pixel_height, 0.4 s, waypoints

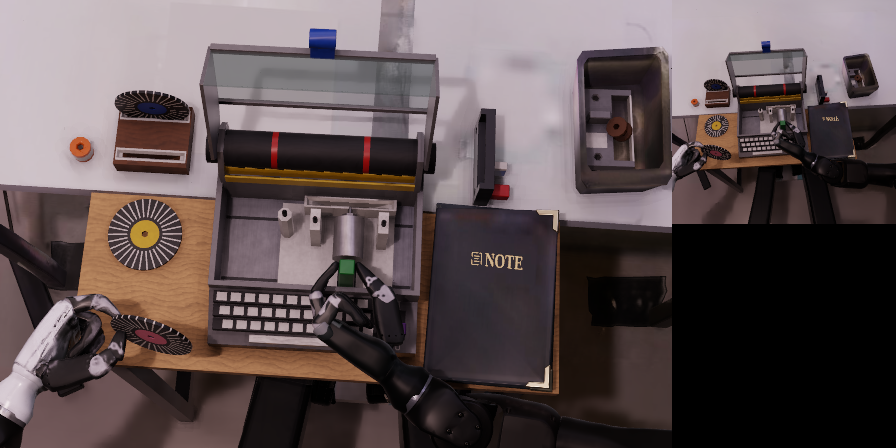R 13 1159 294, -5 25 97, -100 -9 -2, 18, tips -28 94 160, -33 136 174, -34 100 113, -51 109 108, -69 116 101. L -232 1143 219, 99 -12 -1, 2 11 99, 3, tips -11 117 149, -9 153 144, 8 124 97, 22 122 94, 44 125 93. Camera 1267, 0 96 28, 100 0 0

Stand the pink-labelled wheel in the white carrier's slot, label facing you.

R347267108500500500482t500500500i500500500m500500500 L138324125521502505497
